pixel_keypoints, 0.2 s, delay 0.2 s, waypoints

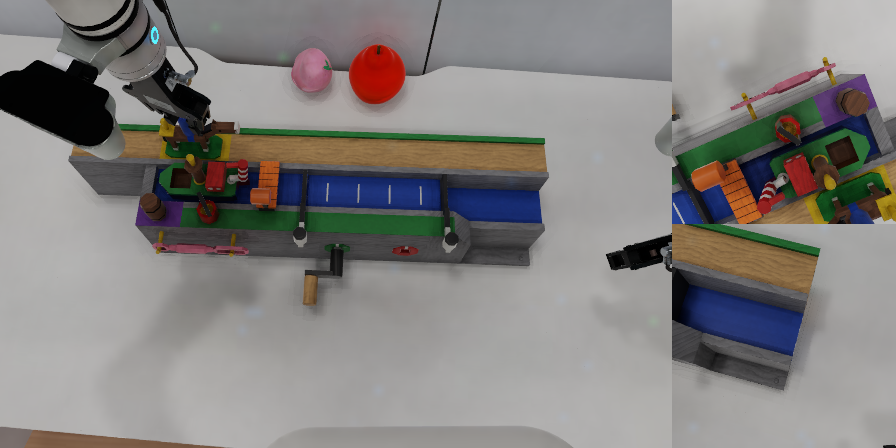R 329 33 635, -6 18 98, 96 -26 10, 39. L -167 -116 640, 6 24 97, -92 -37 15, 25. Camera 771, 0 -38 -93

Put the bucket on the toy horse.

R865520499771558499824536500 L316329477353382484376432471
